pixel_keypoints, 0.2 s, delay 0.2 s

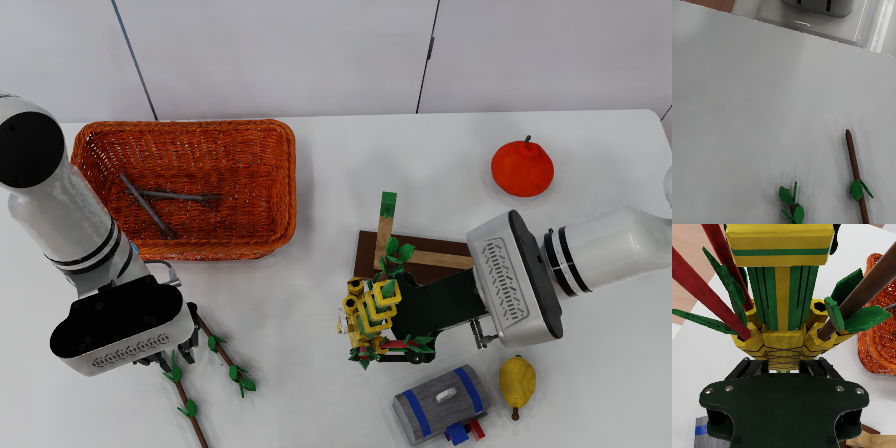R 26 109 624, -80 37 48, -24 -92 30, 24. L -170 139 666, 16 61 78, -94 34 -8, 18. Camera 764, 0 -50 -87

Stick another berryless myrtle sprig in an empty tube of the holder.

R634607500528677506523648494 L296628557317732539354706547
